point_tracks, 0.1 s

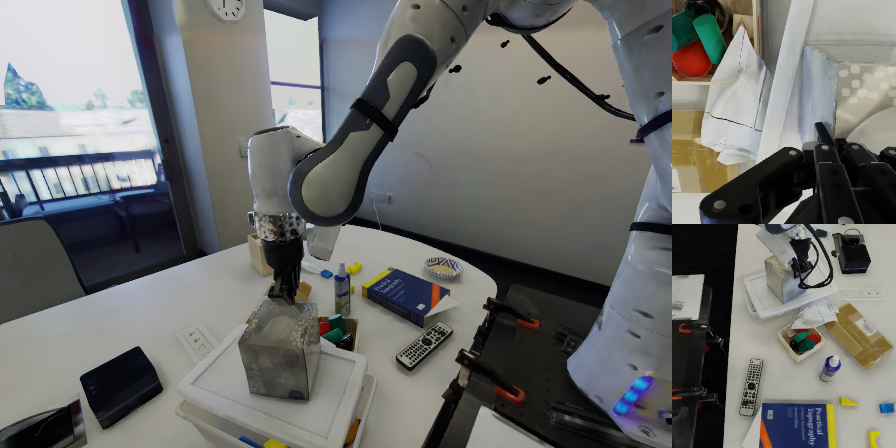R -94 173 549, 3 93 36, -14 36 -92, 4. Camera 591, -2 -93 -36
0: (284.3, 256.4, 0.506)
1: (291.8, 305.0, 0.560)
2: (288.2, 312.8, 0.538)

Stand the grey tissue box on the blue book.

0: (289.4, 232.7, 0.503)
1: (295.7, 284.7, 0.555)
2: (292.8, 290.5, 0.536)
